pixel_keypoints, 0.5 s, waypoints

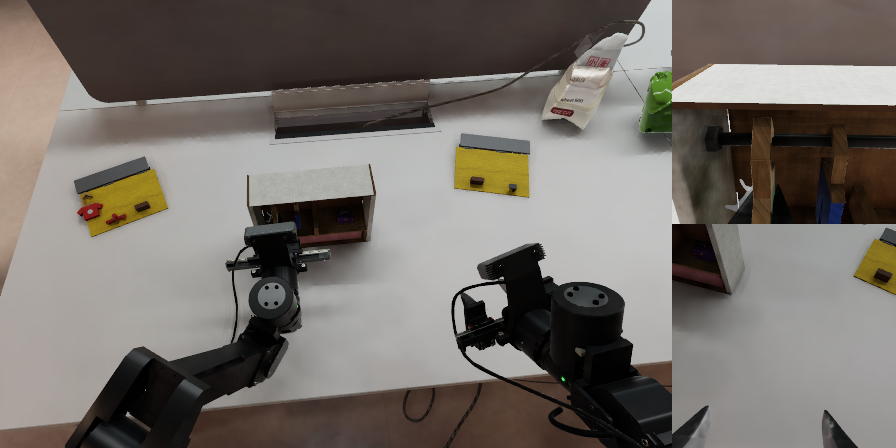R 212 96 612, -27 -33 91, 94 -29 17, 58. L -103 -5 749, -12 -86 49, 99 -11 5, 7. Camera 748, 0 -51 -86

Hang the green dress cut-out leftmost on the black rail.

R707672500625612501670588499 L445573523448481523436482523
